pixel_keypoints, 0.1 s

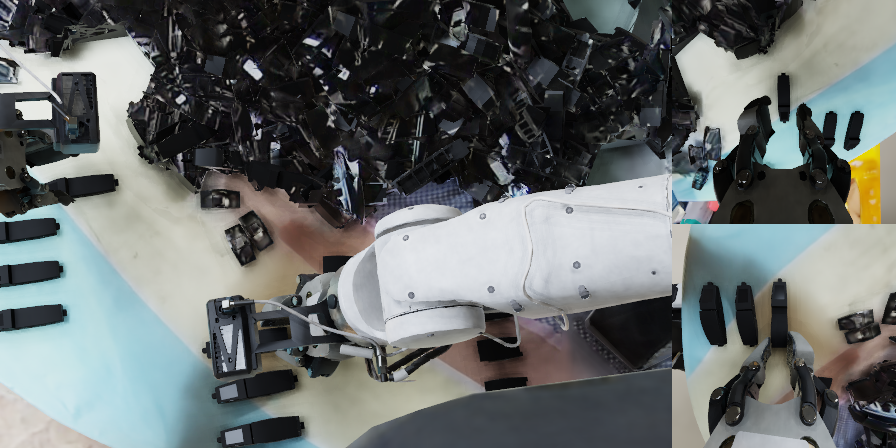R -50 111 978, -51 29 81, -14 -96 25, 22. L -275 -46 987, 42 17 89, 15 96 -25, 31. Camera 990, 0 -25 -97

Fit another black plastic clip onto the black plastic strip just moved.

R512628500453707499446627502 L143396514230476512226398513
